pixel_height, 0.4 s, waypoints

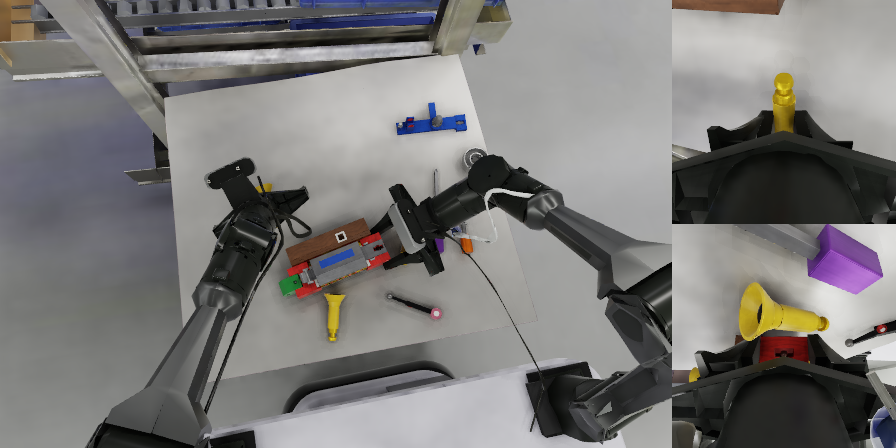R 89 729 164, -65 70 -28, 38 -1 -92, 50. L -115 709 240, -3 84 54, -91 20 -36, 17. Camera 750, 1 96 27, 100 -1 0

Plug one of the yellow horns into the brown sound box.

R384247022500500500458 L283203045502500493483
